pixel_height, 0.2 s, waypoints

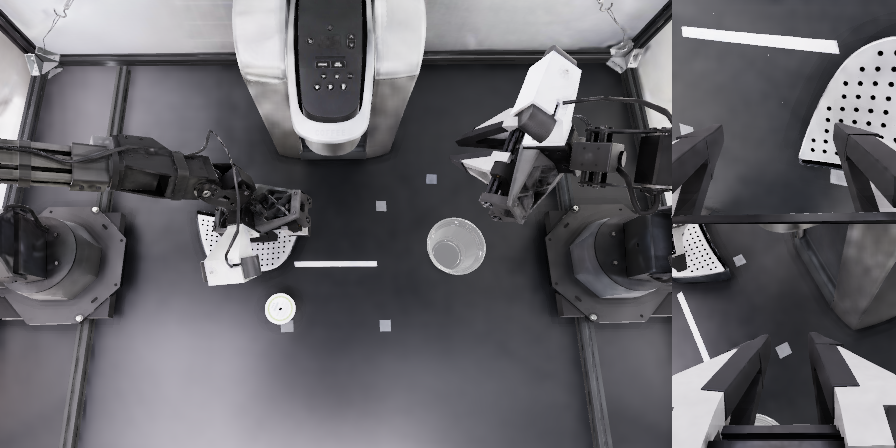R 155 506 239, -71 62 33, 43 0 90, 21. L -80 690 191, 45 89 -12, -89 45 -1, 61. Camera 785, -1 96 28, 100 1 0

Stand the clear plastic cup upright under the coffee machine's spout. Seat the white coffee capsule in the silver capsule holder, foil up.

R468204227503488480501 L284249101472450480501
